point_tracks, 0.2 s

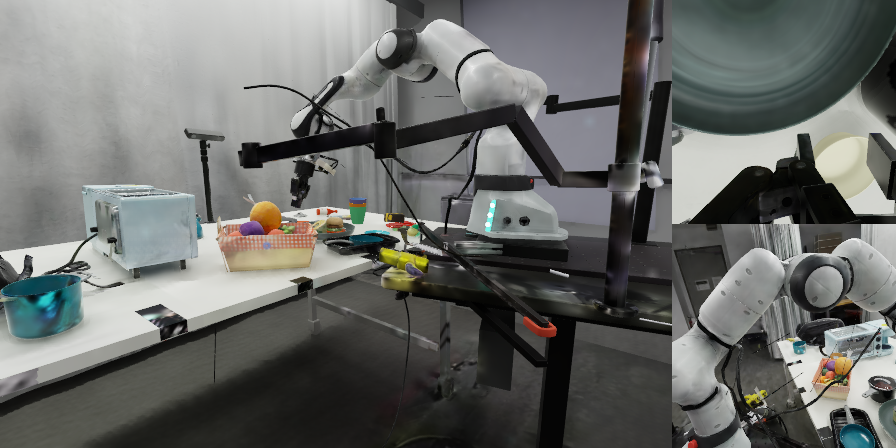R -150 -74 1401, -22 97 -3, -27 -9 -96, 38. Camera 310, 0 -98 -19
0: (303.4, 173.6, 1.404)
1: (299.1, 205.6, 1.428)
2: (293.3, 203.4, 1.373)

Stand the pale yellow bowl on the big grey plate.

0: (296.8, 177.1, 1.430)
1: (289.0, 207.8, 1.448)
2: (281.2, 204.1, 1.400)
